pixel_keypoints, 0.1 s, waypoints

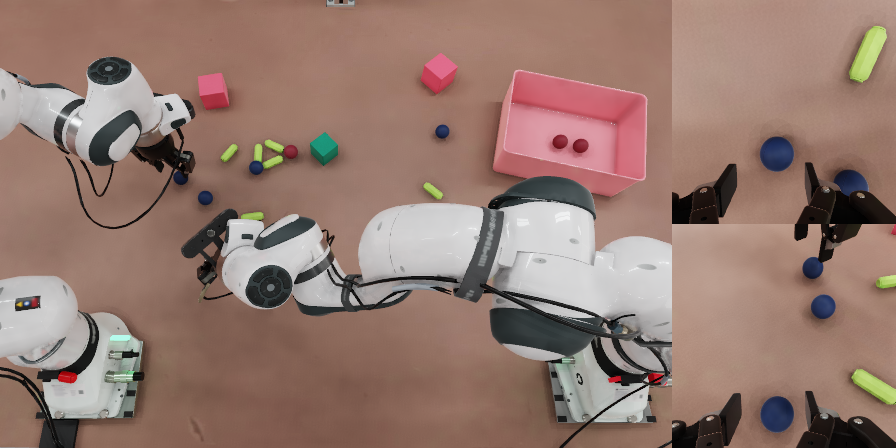R -255 59 1013, -44 -11 89, 70 -67 26, 58. L -383 -126 1092, -2 36 93, 97 24 -7, 60. Camera 1032, 0 -36 -93

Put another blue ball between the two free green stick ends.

R397555500369560499399521501 L327391530359433526331424527
